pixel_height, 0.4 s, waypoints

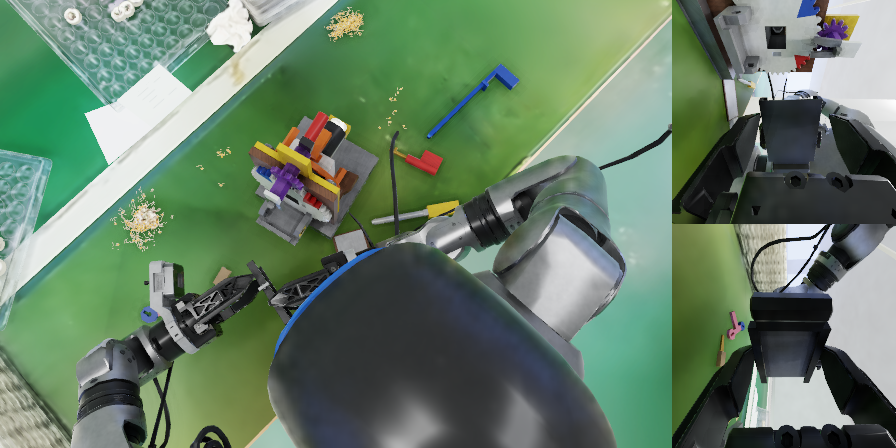R -66 640 26, -94 3 -35, -4 -100 3, 58. L -105 639 49, 82 -3 57, -3 -100 0, 66. Camera 765, 0 98 19, 100 0 0

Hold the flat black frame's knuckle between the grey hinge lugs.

R282302125500500500458 L241290124499500502499
